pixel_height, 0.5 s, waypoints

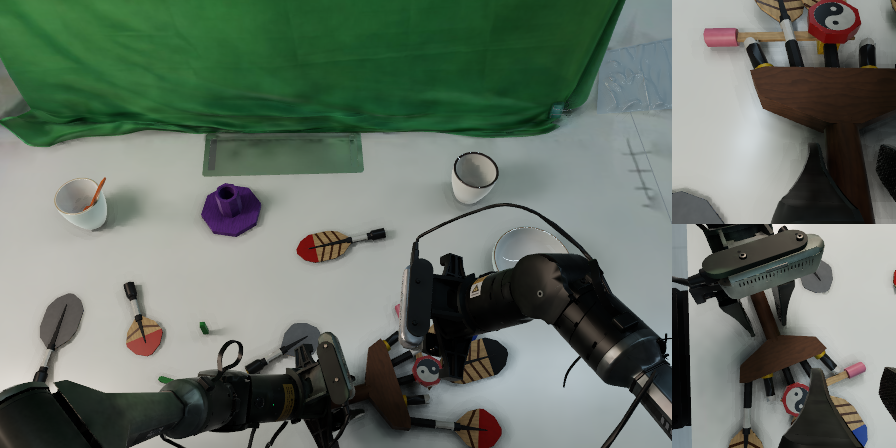R 109 657 245, -46 88 14, 9 -11 99, 41. L 32 806 194, 68 71 18, 27 -1 -96, 41. Camera 824, 1 86 51, 100 -2 0

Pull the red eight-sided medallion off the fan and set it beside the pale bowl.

R415326167501500500501 L352395020502500499499
